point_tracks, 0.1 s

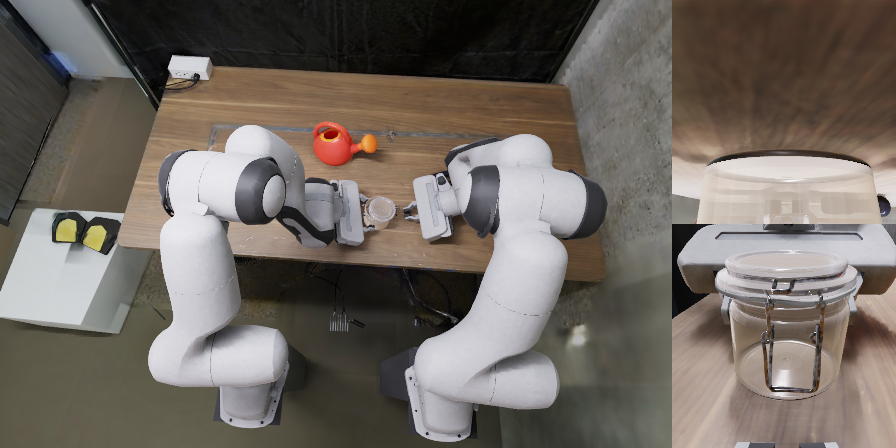R 222 -32 1179, -87 26 42, -8 -92 39, 9. L 101 -29 1164, 91 9 41, -8 -92 39, 75. Camera 1100, 0 -38 -92
0: (446.4, 202.8, 1.129)
1: (408.6, 218.0, 1.174)
2: (407.1, 209.4, 1.185)
10: (333.2, 210.2, 1.115)
11: (367.4, 200.5, 1.182)
12: (370.9, 228.8, 1.145)

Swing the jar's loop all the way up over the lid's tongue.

0: (443.3, 203.7, 1.135)
1: (405.8, 219.1, 1.177)
2: (404.2, 209.8, 1.190)
10: (330.5, 212.2, 1.123)
11: (364.3, 203.2, 1.190)
12: (367.7, 230.1, 1.155)
